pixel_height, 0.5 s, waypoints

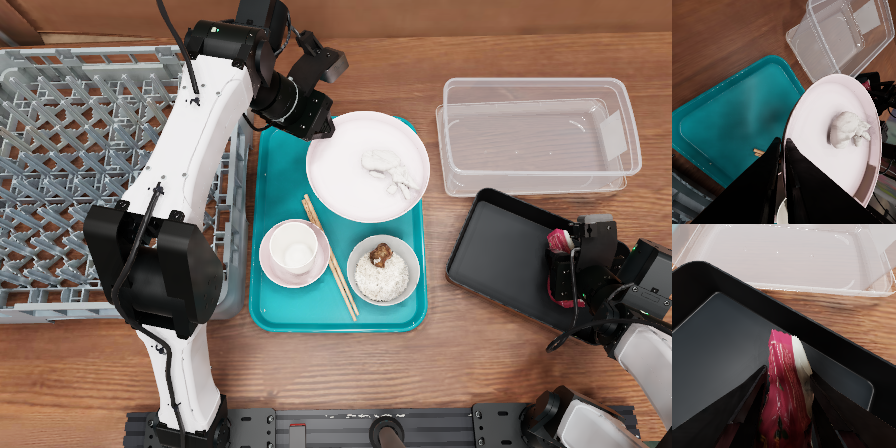R 363 754 210, -3 74 67, 100 -3 8, 34. L -29 614 372, 54 84 9, 71 -39 -59, 5. Camera 788, -2 94 33, 100 2 0

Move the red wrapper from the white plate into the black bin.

R554264017494500504523 L327129174500500500495
